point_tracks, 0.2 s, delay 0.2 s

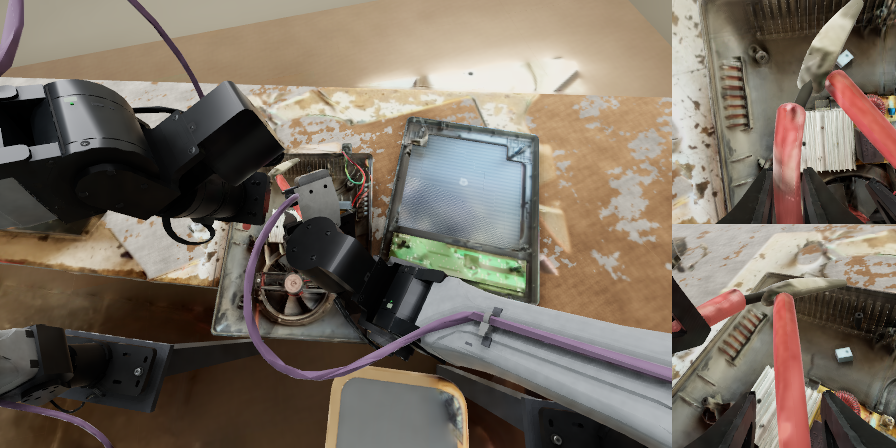R -59 -17 443, -49 -51 71, 87 -37 33, 33. L -132 -39 423, 7 -3 100, 99 14 -6, 15. Camera 513, -7 -37 -93
0: (335.3, 257.7, 0.357)
1: (284.1, 219.5, 0.434)
2: (313.9, 207.7, 0.451)
10: (210.0, 191.9, 0.304)
11: (261.8, 200.3, 0.422)
12: (240.2, 197.3, 0.425)

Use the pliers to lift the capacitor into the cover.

0: (332.4, 252.2, 0.356)
1: (282.6, 213.5, 0.432)
2: (309.2, 203.3, 0.448)
10: (210.2, 192.2, 0.305)
11: (256.8, 200.0, 0.424)
12: (244.3, 198.3, 0.425)
